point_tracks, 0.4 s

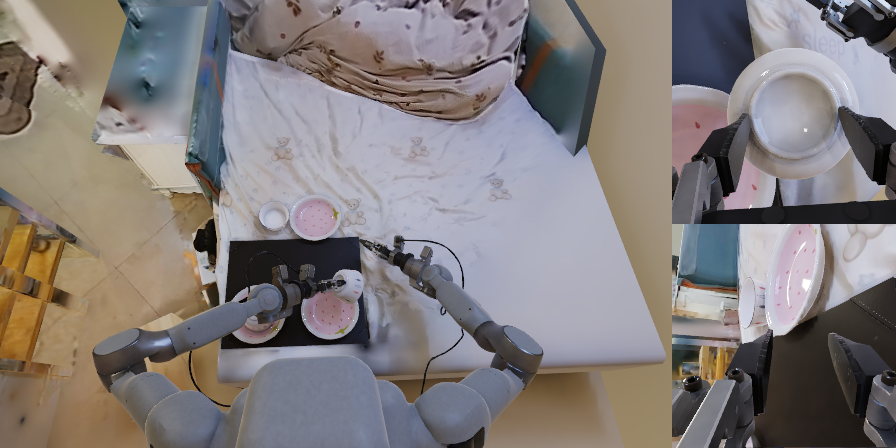R 99 70 1360, -76 -33 56, 43 39 82, 39. L 4 200 1246, 68 -1 74, 71 -25 -66, 58. Camera 1367, 1 -43 -90
0: (391.4, 255.8, 1.293)
1: (360.4, 240.5, 1.336)
2: (366.4, 246.1, 1.384)
10: (310.9, 289.2, 1.157)
11: (345.7, 282.3, 1.220)
12: (328.8, 285.8, 1.271)

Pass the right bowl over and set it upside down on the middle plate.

0: (369.2, 231.9, 1.326)
1: (343.8, 222.6, 1.406)
2: (354.8, 226.6, 1.440)
10: (319.3, 299.0, 1.133)
11: (339.0, 295.3, 1.238)
12: (328.5, 295.0, 1.251)
